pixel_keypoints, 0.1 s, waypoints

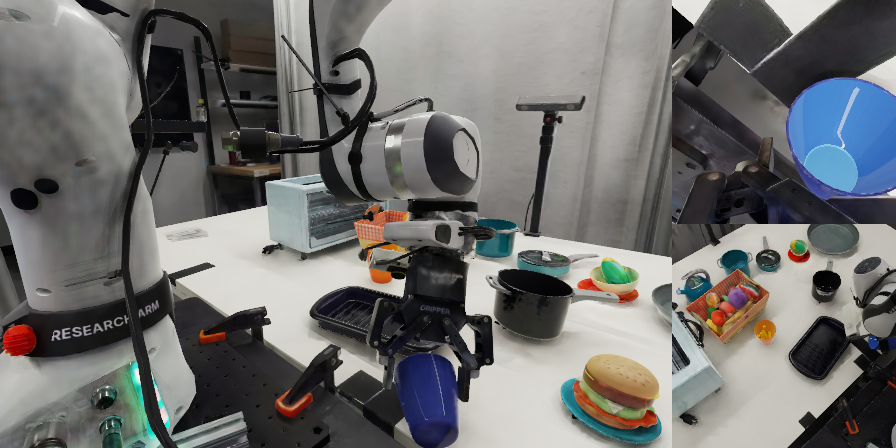R 105 205 434, -15 97 -20, 99 16 4, 88. Camera 351, -3 -97 -26

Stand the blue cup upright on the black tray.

R602609496550751494634770494
